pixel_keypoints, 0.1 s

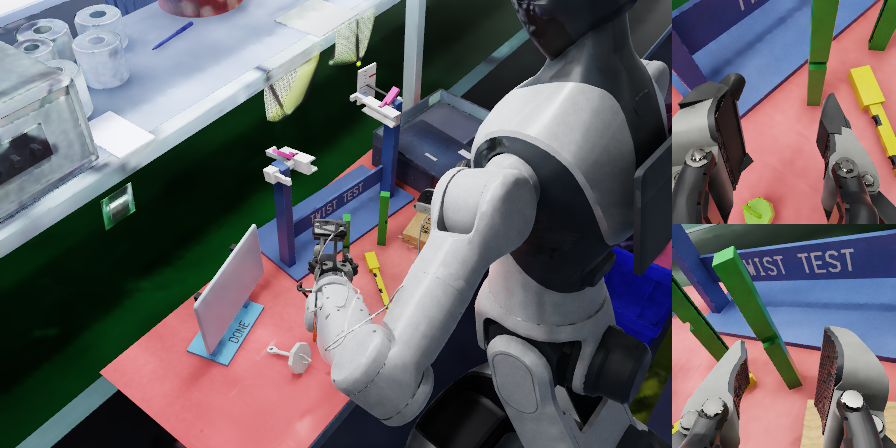R 200 -49 1505, -95 -19 25, 30 -38 87, 39. L -4 64 1373, -1 -41 91, 100 4 3, 39. Camera 1140, 0 -72 -69

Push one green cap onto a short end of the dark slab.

R635483498583472500587462497 L501585512516544510485543510
